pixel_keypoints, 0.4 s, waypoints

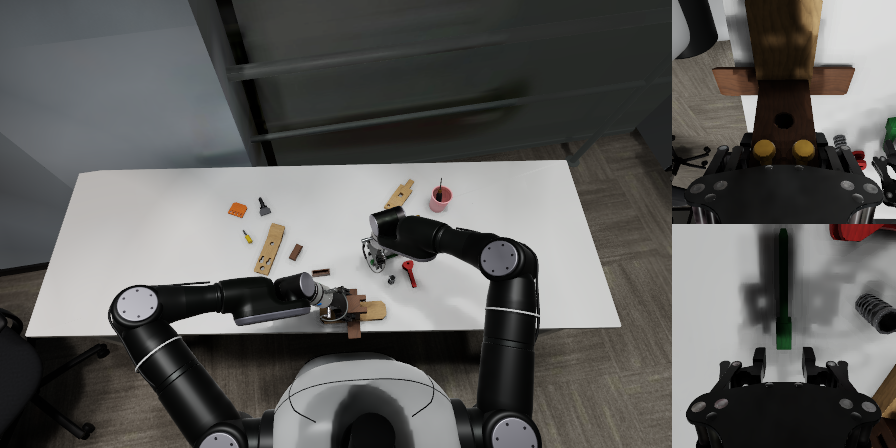R 118 106 1175, -4 45 89, 33 85 -41, 30. L 40 233 1064, 53 34 78, -5 -90 43, 48. Camera 1159, -2 -43 -90

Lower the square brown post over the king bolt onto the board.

R543527500535542498539559502 L491610501514615493515630509
